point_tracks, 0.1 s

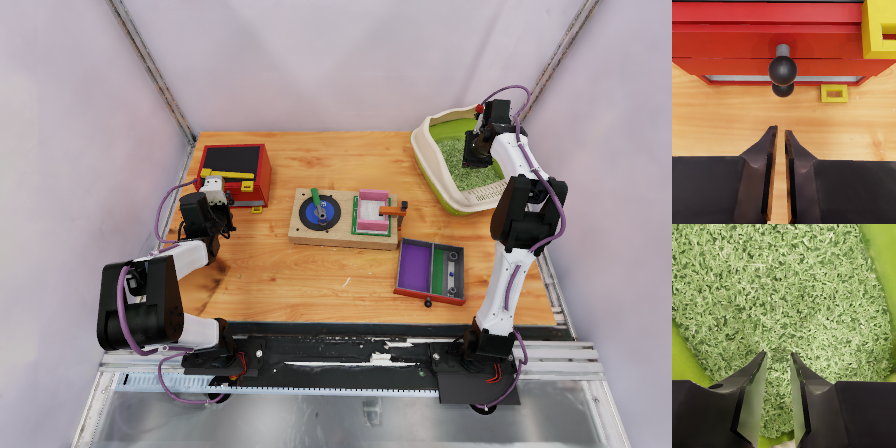R 412 -187 987, 10 -7 99, 99 12 -9, 18. L -316 -28 929, -1 -49 87, 100 -3 0, 7. Camera 854, -2 -50 -86
0: (481.9, 159.0, 0.868)
1: (462.0, 163.4, 0.989)
2: (474.4, 164.6, 0.986)
10: (215.1, 235.9, 0.825)
11: (232.8, 214.4, 0.929)
12: (223.6, 214.6, 0.929)

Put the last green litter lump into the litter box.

0: (481.9, 159.0, 0.868)
1: (458.7, 163.1, 0.990)
2: (477.7, 164.9, 0.985)
10: (218.5, 233.2, 0.821)
11: (237.5, 213.5, 0.927)
12: (228.4, 213.9, 0.928)
